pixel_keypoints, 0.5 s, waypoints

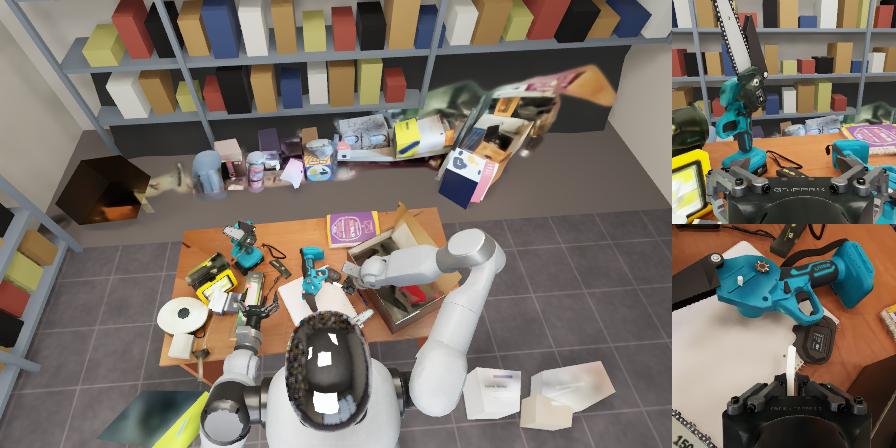R 26 245 1446, -34 29 89, 34 -85 41, 11. L -265 232 1316, 5 -66 75, 100 3 -4, 102. Camera 1393, -1 -56 -83

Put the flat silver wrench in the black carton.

R531556452517564460521558456
